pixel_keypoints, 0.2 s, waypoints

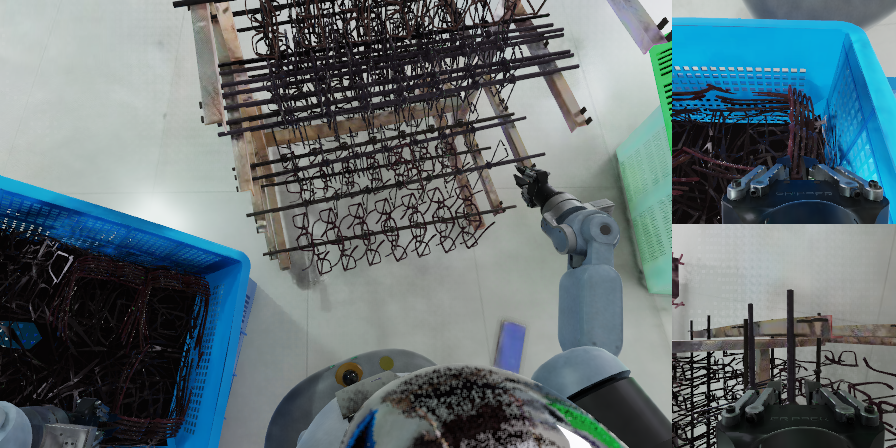R 459 -133 1021, -10 -52 85, 13 84 53, 25. L -412 374 756, 4 37 93, -9 93 -36, 13. Camera 1389, 0 -38 -93

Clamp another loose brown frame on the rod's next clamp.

R704453500681407498679436502 L246804513284807512288783510
